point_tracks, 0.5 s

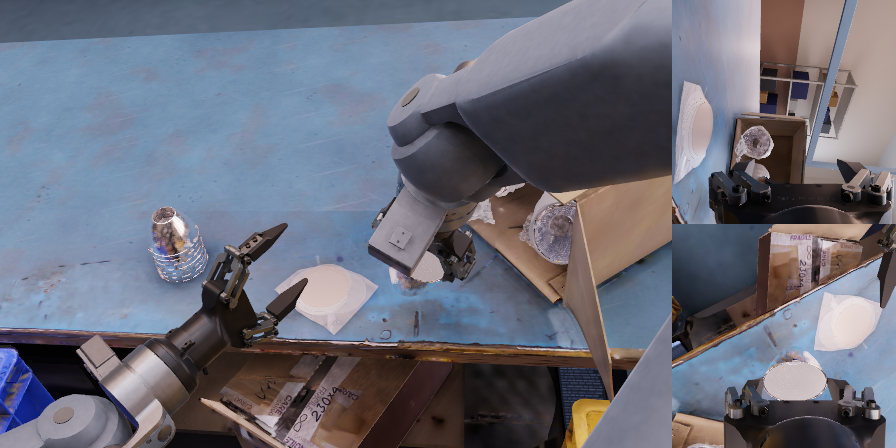R 95 43 817, 2 37 93, -84 -49 21, 70. L -47 35 799, 67 -61 43, -22 -71 -67, 89. Camera 719, -13 -69 -72
0: (428.8, 223.0, 0.705)
1: (451.9, 281.1, 0.807)
2: (384.6, 242.0, 0.826)
10: (216.2, 325.4, 0.747)
11: (281.8, 219.9, 0.762)
12: (306.6, 286.3, 0.835)

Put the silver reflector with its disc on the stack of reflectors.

0: (426.8, 188.9, 0.724)
1: (387.9, 264.8, 0.813)
2: (362.4, 203.8, 0.834)
10: (216.3, 325.5, 0.747)
11: (281.8, 219.6, 0.762)
12: (306.7, 286.6, 0.835)
